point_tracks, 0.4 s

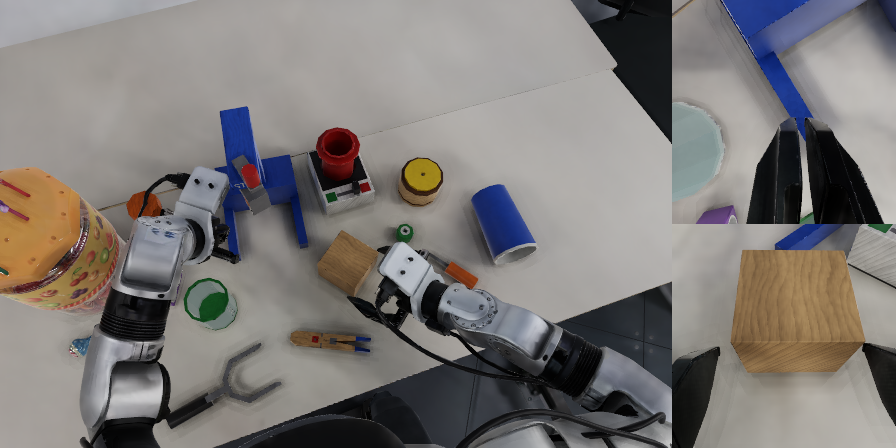R 49 75 664, -71 -22 67, 55 -77 34, 81. L -169 11 675, 20 -9 98, 94 31 -16, 3. Camera 680, 0 -40 -92
0: (440.5, 302.5, 0.584)
1: (351.1, 303.6, 0.647)
2: (387.0, 248.4, 0.681)
10: (179.0, 241.1, 0.557)
11: (229.1, 233.6, 0.673)
12: (215.5, 228.8, 0.676)

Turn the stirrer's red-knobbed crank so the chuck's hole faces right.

0: (453.0, 266.8, 0.533)
1: (358.8, 269.6, 0.591)
2: (372.4, 235.2, 0.611)
10: (178.2, 237.9, 0.554)
11: (227.8, 230.1, 0.669)
12: (214.5, 225.3, 0.673)
